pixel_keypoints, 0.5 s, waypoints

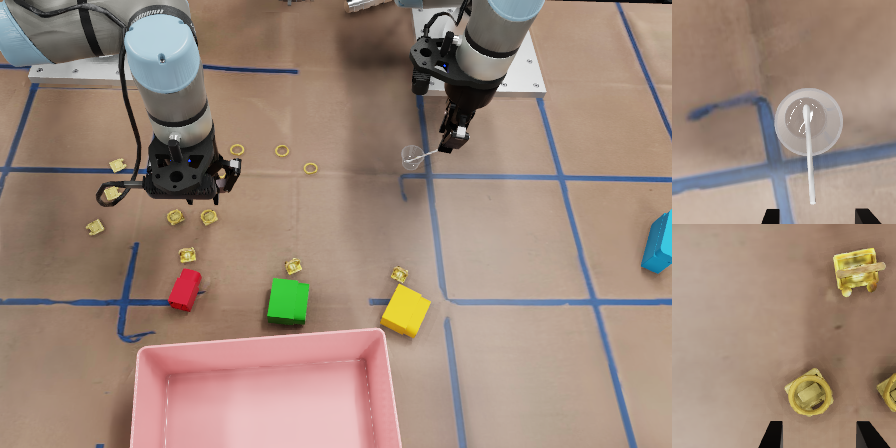R -211 -44 878, -6 49 87, -100 -2 -6, 36. L 184 -143 921, -11 48 87, 15 -86 49, 36. Camera 804, 6 -49 -87

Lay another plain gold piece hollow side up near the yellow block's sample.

R250420487288502477264469500 L632299500610356499608390501
